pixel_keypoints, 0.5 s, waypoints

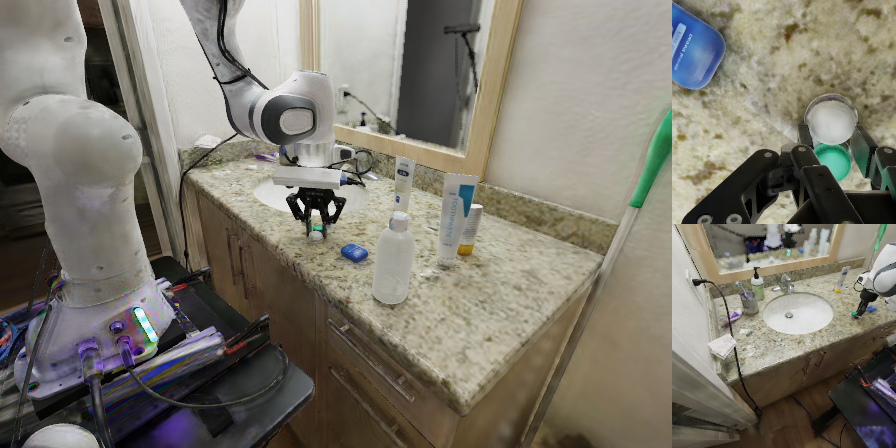R -45 20 788, 0 90 43, -97 -10 20, 35. Camera 386, 1 -89 -45

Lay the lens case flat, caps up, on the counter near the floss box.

R480439500484510507477508498
